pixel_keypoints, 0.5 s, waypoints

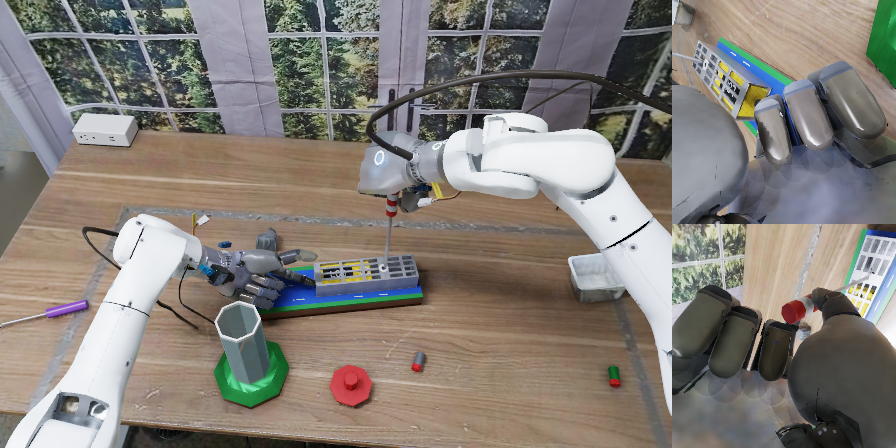R 93 -40 846, 28 20 94, 77 54 -34, 12, tips -52 -152 228, -54 -177 230, -27 -144 133, -6 -146 124, 10 -148 125. L -48 97 935, 96 26 -11, -5 53 84, 92, tips -79 112 222, -81 223 221, -29 150 123, -9 152 120, 9 156 115. Camera 878, 0 -65 -76

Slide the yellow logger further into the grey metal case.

R543431499553457497563468502t499501500i500501500r500500500 L429551502491599504493555499t500501500i500499500
